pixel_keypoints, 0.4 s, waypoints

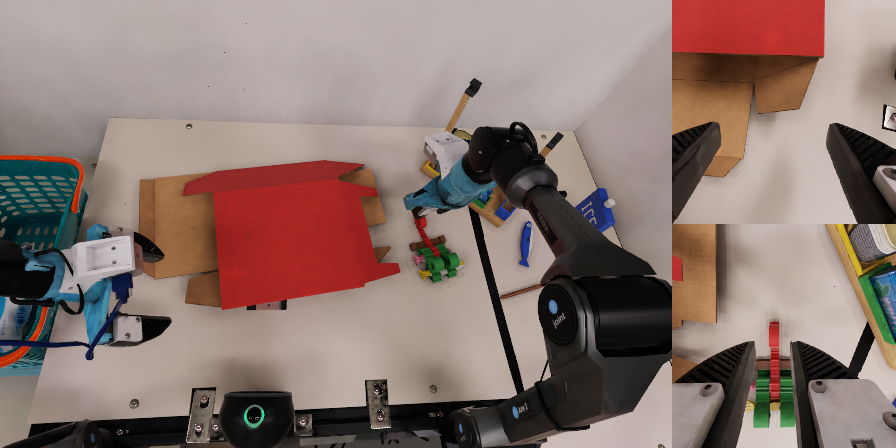R 179 -27 762, -15 30 94, 95 -23 23, 30. L -276 100 623, 49 24 84, 24 89 -39, 92. Camera 711, 10 -47 -88

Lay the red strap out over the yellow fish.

R611451557576488550596480548 L243582500325652498320545501
